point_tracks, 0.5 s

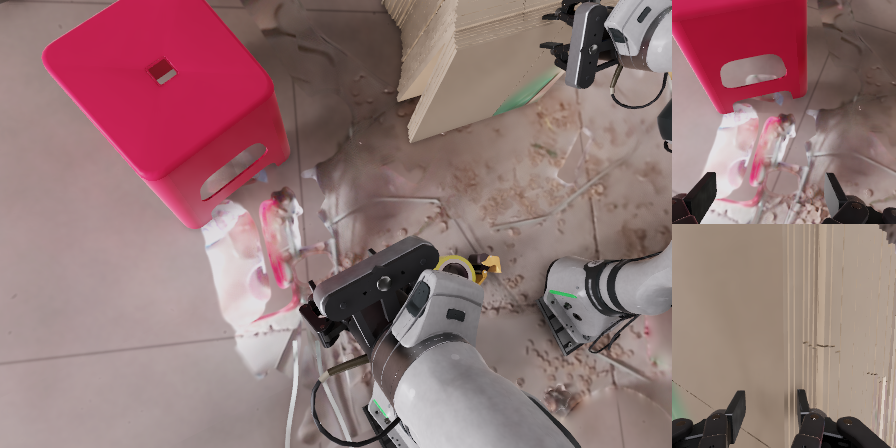R 409 -371 734, -34 -47 82, -18 -82 -55, 47. L 8 63 525, -36 -34 87, 88 -44 19, 89. Camera 921, 17 -10 -98
0: (605.9, 35.3, 0.636)
1: (546.7, 49.6, 0.752)
2: (551.1, 11.5, 0.716)
10: (382.6, 318.3, 0.420)
11: (375.8, 251.8, 0.535)
12: (306.5, 288.4, 0.514)

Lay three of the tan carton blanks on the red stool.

0: (615.1, 60.0, 0.633)
1: (554.3, 71.3, 0.749)
2: (558.6, 34.4, 0.713)
